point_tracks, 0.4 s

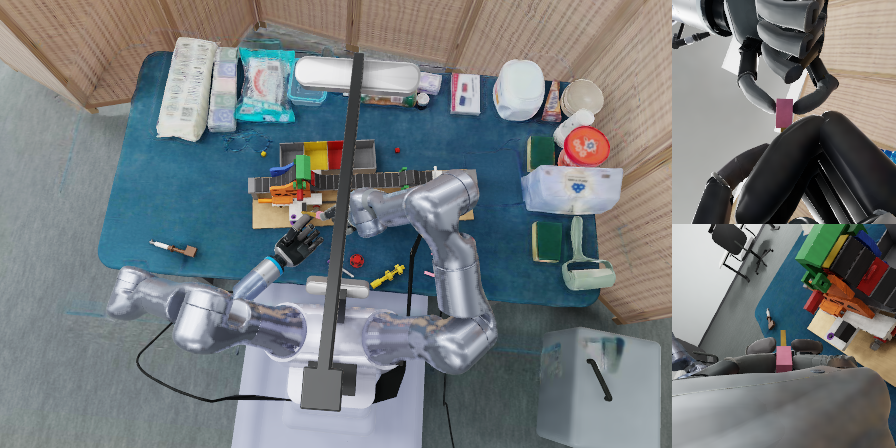R -32 -20 1174, -91 1 42, 40 -29 87, 14, tips -10 102 112, -23 123 133, -28 81 85, -45 82 78, -63 85 73. L -64 -23 1188, 36 -82 -45, 41 -29 87, 18, tips -5 94 116, 14 116 145, 16 84 79, 34 89 74, 51 87 66. Camera 1304, 0 -29 -96
0: (368.6, 214.8, 1.124)
1: (319.8, 217.5, 1.160)
2: (325.7, 213.8, 1.189)
3: (-0.010, 0.102, 0.112)
4: (-0.023, 0.123, 0.133)
5: (-0.028, 0.081, 0.085)
6: (-0.045, 0.082, 0.078)
7: (-0.063, 0.085, 0.073)
10: (294.4, 253.1, 1.242)
11: (313.5, 212.7, 1.205)
12: (306.5, 216.9, 1.172)
13: (-0.005, 0.094, 0.116)
14: (0.014, 0.116, 0.145)
15: (0.016, 0.084, 0.079)
16: (0.034, 0.089, 0.074)
17: (0.051, 0.087, 0.066)

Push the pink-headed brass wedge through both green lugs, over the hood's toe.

0: (373.5, 203.1, 1.132)
1: (325.7, 207.2, 1.171)
2: (328.5, 203.6, 1.187)
10: (282.1, 251.0, 1.232)
11: (309.6, 215.9, 1.193)
12: (302.5, 222.1, 1.154)
13: (-0.006, 0.094, 0.116)
